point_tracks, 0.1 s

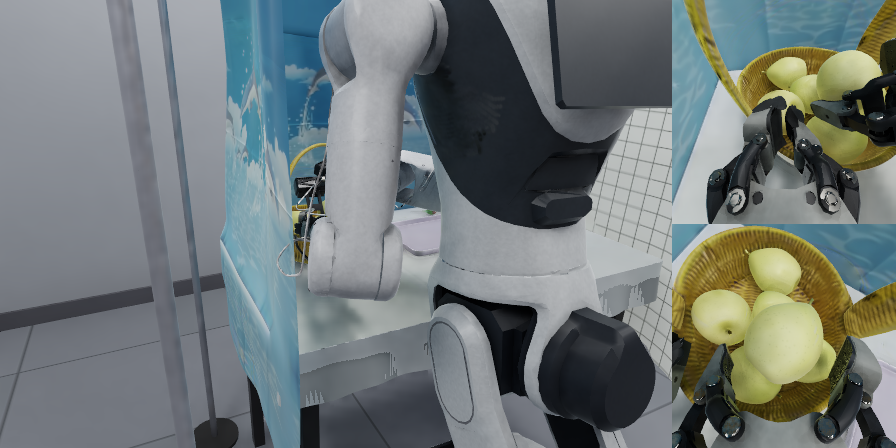R -8 -27 1209, -56 32 76, 64 -43 64, 108. L -69 -4 1136, -31 -19 93, 95 -10 30, 0. Camera 507, 0 -94 -35
0: (360.6, 196.6, 1.117)
1: (316.7, 223.9, 1.167)
2: (348.2, 203.7, 1.250)
10: (321.7, 232.4, 1.024)
11: (311.8, 222.0, 1.139)
12: (303.8, 222.8, 1.133)

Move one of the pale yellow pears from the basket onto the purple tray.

0: (358.5, 197.0, 1.122)
1: (314.8, 223.8, 1.173)
2: (346.3, 204.1, 1.254)
10: (321.7, 233.5, 1.024)
11: (311.8, 223.3, 1.139)
12: (303.9, 224.1, 1.133)
